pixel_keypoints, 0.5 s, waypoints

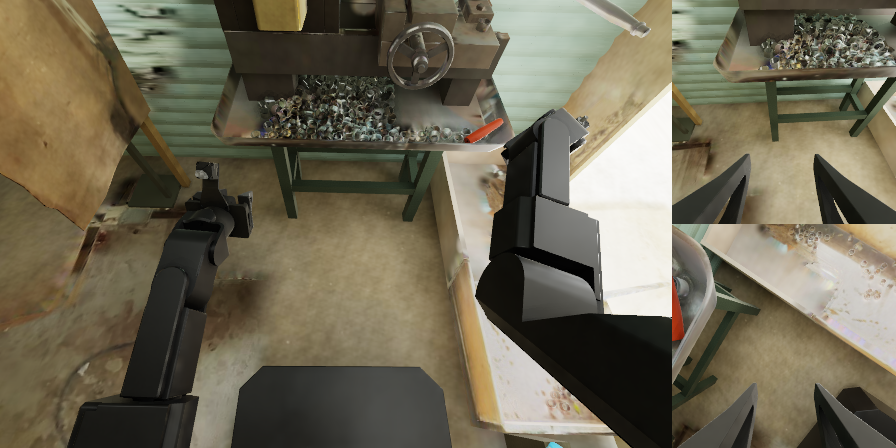R 405 -119 662, 20 19 96, 53 81 -27, 44. L -192 -55 579, 8 -55 83, 100 9 -4, 48. Base. Camera 586, 1 -50 -86

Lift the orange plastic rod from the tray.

R706385500670402501692439499 L375510500420460500384456500 B525502498
